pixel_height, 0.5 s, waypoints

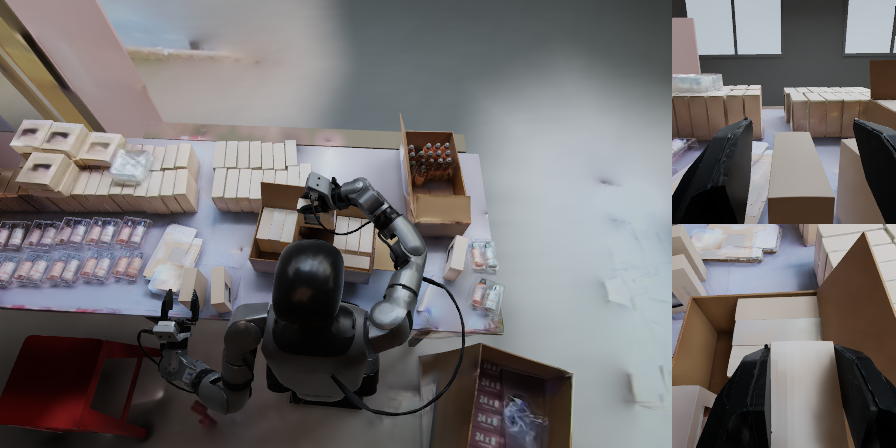R -78 873 514, -85 51 9, 13 4 99, 33. L -372 928 285, 2 -29 96, 100 0 -2, 55. Camera 1058, 1 89 46, 100 -1 0

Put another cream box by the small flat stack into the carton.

R301200200504501501467 L181296132500499500501
